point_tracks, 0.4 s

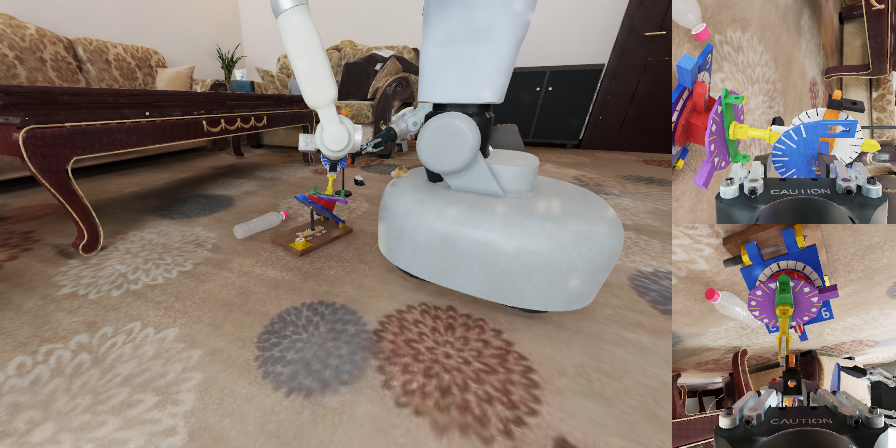R 71 -261 1062, -80 53 -29, 46 23 -86, 20. L -9 -205 937, -3 -2 100, 6 -100 -2, 49. Camera 474, 0 -91 -41
0: (378.4, 141.8, 1.097)
1: (352.0, 155.5, 1.080)
2: (357.3, 155.7, 1.045)
10: (334.1, 154.9, 0.817)
11: (333.8, 153.0, 0.936)
12: (332.6, 173.3, 0.937)

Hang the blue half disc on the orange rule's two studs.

0: (378.4, 141.7, 1.097)
1: (353.3, 155.6, 1.071)
2: (356.0, 155.7, 1.054)
10: (335.8, 160.8, 0.877)
11: (336.8, 162.3, 0.995)
12: (335.1, 169.3, 0.997)
